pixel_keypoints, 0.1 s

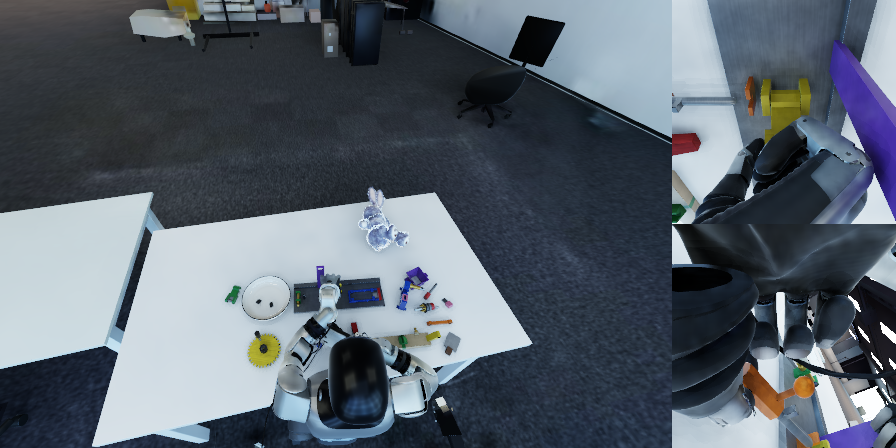R -12 369 987, -9 -8 99, 99 -5 9, 15, tips 8 -83 133, 7 -110 131, 13 -77 86, 27 -80 86, 39 -82 70. L 4 247 1050, 31 61 73, -8 -75 65, 35, tips 7 70 135, 3 118 134, 10 78 85, 25 81 82, 38 84 71. Camera 1011, 2 -66 -75

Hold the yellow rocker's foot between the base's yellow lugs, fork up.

R500680506494654506499654504t500500500i500500500r500500500 L490576500500595489502603511t500500500i500500500
